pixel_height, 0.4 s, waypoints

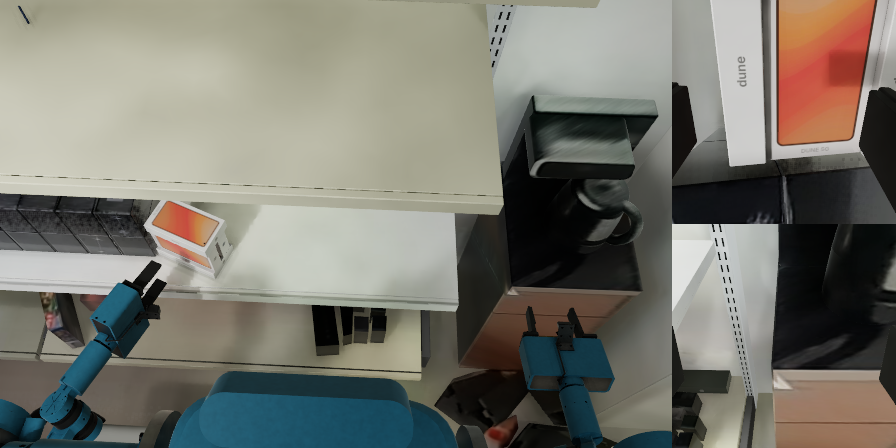R 411 1127 406, 4 36 93, 100 -1 -4, 72. L -365 1145 495, 42 16 89, -8 99 -14, 60. Camera 1257, 0 88 47, 100 0 0

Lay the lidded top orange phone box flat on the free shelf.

R551316131500500500500 L172244124517499493485
